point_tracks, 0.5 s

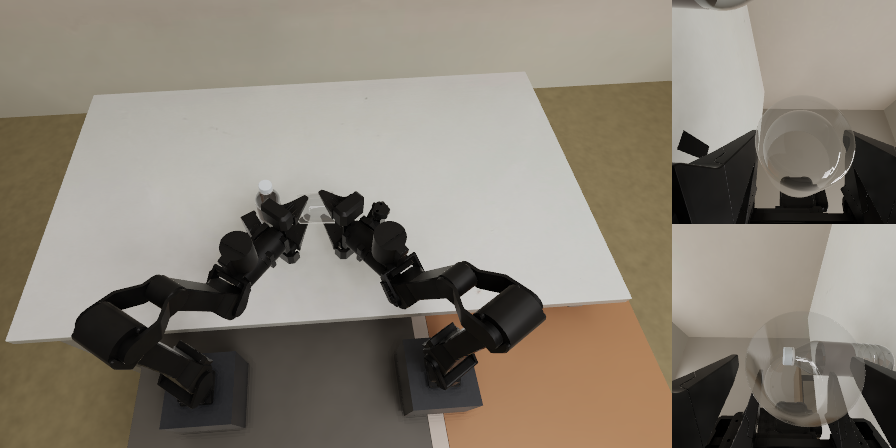R -25 -35 820, -69 -62 38, 1 52 86, 86. L -66 -29 824, 60 -68 41, 0 -52 -85, 61. Camera 856, -1 -51 -86
0: (365.1, 243.7, 0.774)
1: (323.2, 192.6, 0.774)
2: (325.3, 220.5, 0.865)
10: (266.1, 250.7, 0.774)
11: (303.2, 199.3, 0.789)
12: (306.0, 220.5, 0.858)

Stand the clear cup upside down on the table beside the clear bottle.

0: (373.6, 242.5, 0.776)
1: (330.5, 192.6, 0.777)
2: (333.8, 219.3, 0.869)
10: (248.8, 254.3, 0.772)
11: (286.9, 204.1, 0.792)
12: (289.3, 222.7, 0.855)
